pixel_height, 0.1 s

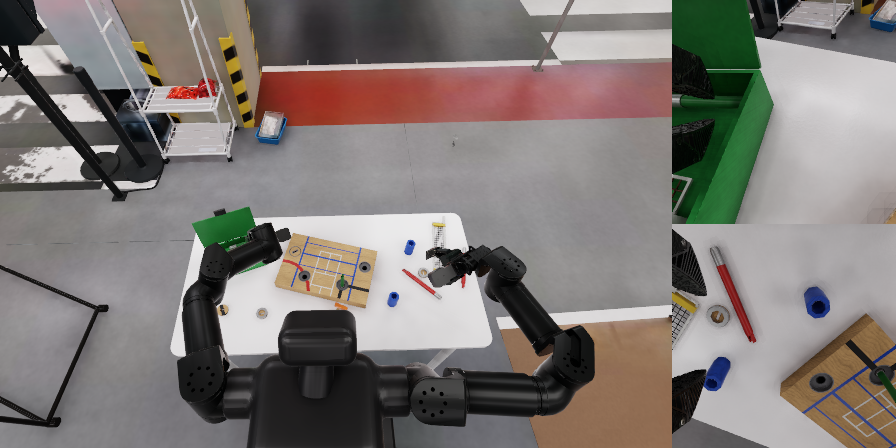R 333 1121 544, -25 91 34, -46 -42 78, 69. L -374 1287 737, -42 78 47, 34 61 -71, 20. Camera 1327, 0 84 55, 100 1 0

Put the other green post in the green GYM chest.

R432268206500500500501 L249243053501500500499
